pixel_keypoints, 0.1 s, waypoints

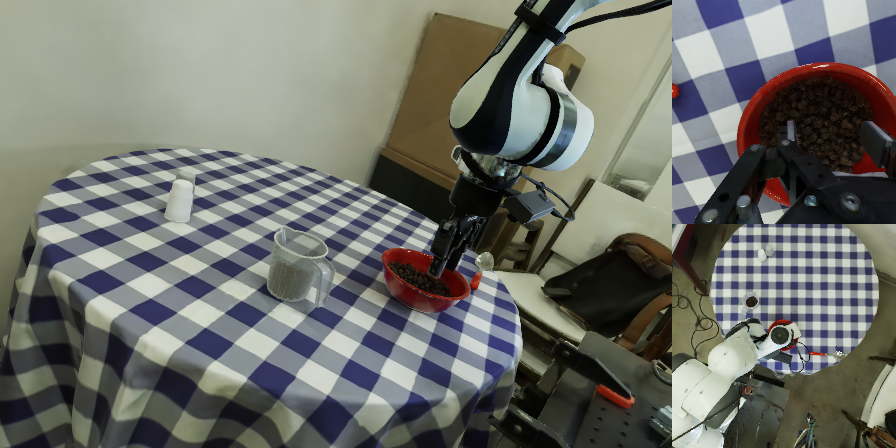R 181 76 769, -29 88 37, -61 12 -78, 55. Camera 375, 29 -88 -37

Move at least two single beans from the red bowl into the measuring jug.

R626501523607586519589599526
